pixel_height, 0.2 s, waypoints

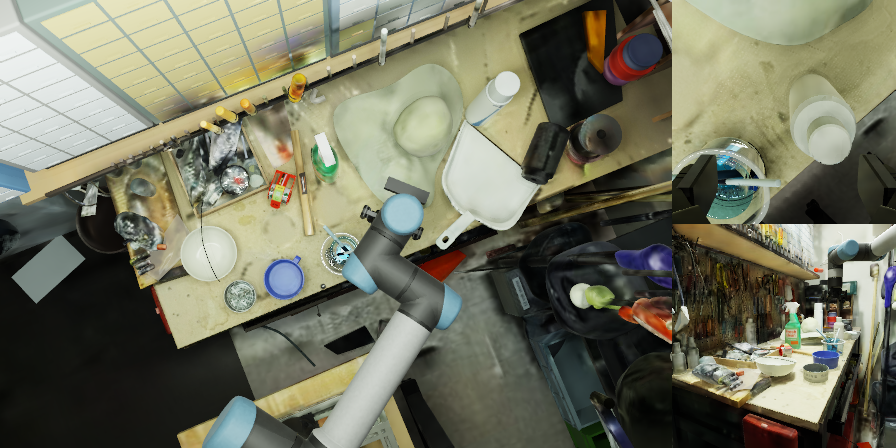R 114 1333 93, -1 100 0, 93 1 -38, 72. Camera 1550, 0 100 7, 100 0 0

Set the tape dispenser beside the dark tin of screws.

R361216214500498499501
